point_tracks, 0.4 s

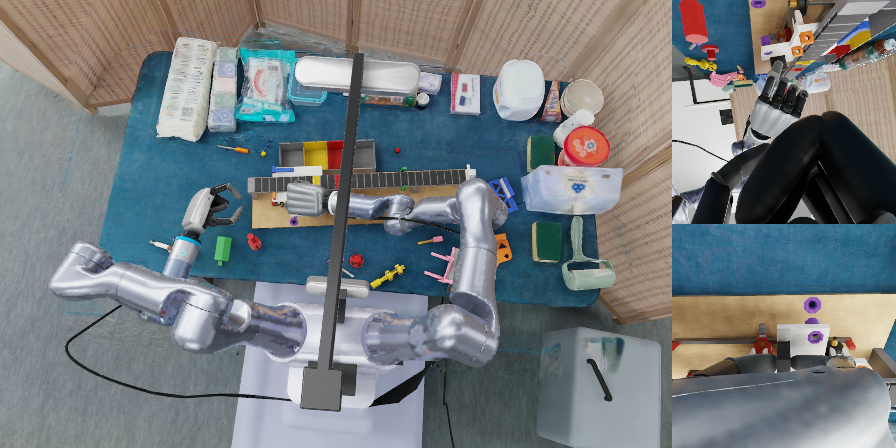R -82 -56 1282, 0 11 99, -100 3 0, 12, tips -9 102 112, -23 122 132, -28 81 85, -45 82 78, -63 85 73. L -233 -50 1164, 93 -16 32, -21 -97 14, 19, tips -5 94 117, 14 117 145, 16 84 79, 34 89 74, 51 87 66. Camera 1304, 0 -29 -96
0: (302.2, 195.5, 1.163)
1: (311.3, 203.0, 1.282)
2: (299.5, 203.4, 1.282)
3: (-0.009, 0.102, 0.112)
4: (-0.023, 0.122, 0.132)
5: (-0.028, 0.081, 0.085)
6: (-0.045, 0.082, 0.078)
7: (-0.063, 0.085, 0.073)
10: (189.2, 210.5, 1.126)
11: (238.8, 195.5, 1.167)
12: (241.7, 211.0, 1.161)
13: (-0.005, 0.094, 0.117)
14: (0.014, 0.117, 0.145)
15: (0.016, 0.084, 0.079)
16: (0.034, 0.089, 0.074)
17: (0.051, 0.087, 0.066)

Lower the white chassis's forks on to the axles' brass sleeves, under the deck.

0: (302.1, 200.2, 1.166)
1: (309.1, 205.3, 1.285)
2: (301.6, 205.5, 1.285)
3: (-0.010, 0.102, 0.112)
10: (189.3, 210.6, 1.126)
11: (238.6, 194.4, 1.167)
12: (242.0, 212.2, 1.161)
13: (-0.005, 0.094, 0.116)
14: (0.014, 0.116, 0.145)
